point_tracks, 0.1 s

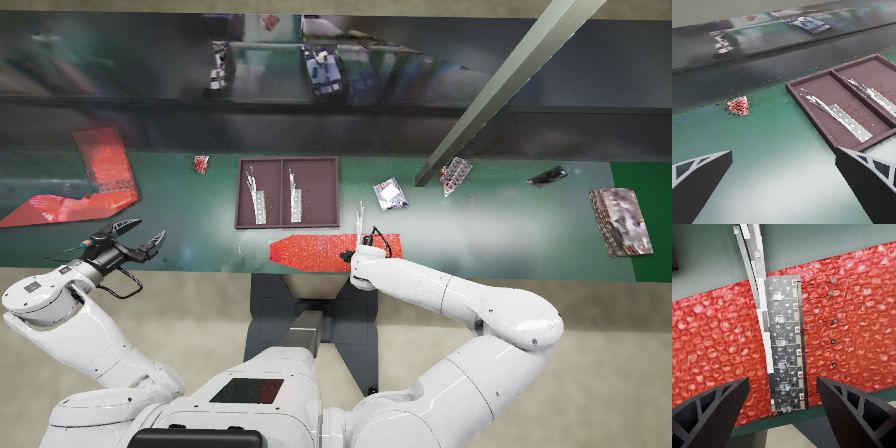R 86 128 870, 3 6 100, 97 23 -5, 53. L -540 12 713, 32 -60 74, 91 40 -7, 90. Camera 938, 0 -21 -98
0: (362.9, 263.5, 0.750)
1: (350.4, 257.6, 0.872)
2: (370.4, 262.5, 0.868)
10: (108.7, 257.1, 0.624)
11: (166.3, 235.8, 0.709)
12: (133.7, 220.7, 0.717)

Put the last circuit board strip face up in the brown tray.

0: (363.0, 261.9, 0.753)
1: (350.3, 256.2, 0.874)
2: (370.5, 261.1, 0.871)
